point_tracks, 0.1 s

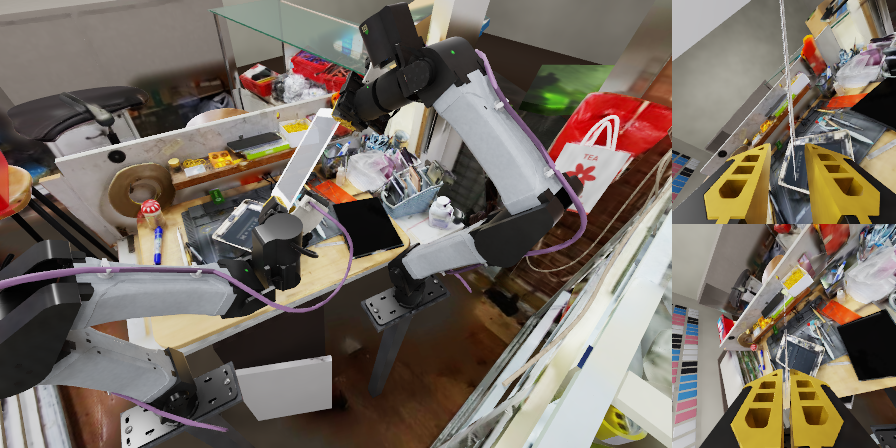R 11 -211 614, -52 -2 85, 78 40 48, 2. L -104 -37 642, -10 -68 73, 72 46 52, 30. Camera 682, 1 -69 -73
0: (381.1, 97.0, 0.511)
1: (337.4, 113.9, 0.608)
2: (346.1, 120.4, 0.619)
10: (284.0, 248.9, 0.555)
11: (295.0, 211.9, 0.655)
12: (275.6, 200.2, 0.629)

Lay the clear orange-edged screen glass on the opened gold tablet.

0: (379.5, 92.7, 0.509)
1: (335.1, 108.9, 0.604)
2: (342.7, 115.0, 0.614)
10: (295.1, 227.5, 0.542)
11: (302.1, 193.7, 0.644)
12: (281.9, 182.0, 0.618)
